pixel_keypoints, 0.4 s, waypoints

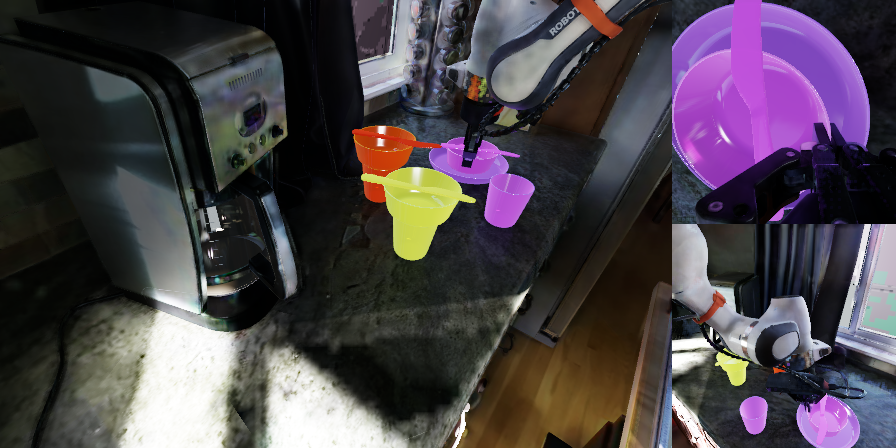R 296 -142 814, 8 65 76, -36 73 -59, 4. Camera 422, 2 -80 -61

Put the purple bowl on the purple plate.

R641340502631397512629419493
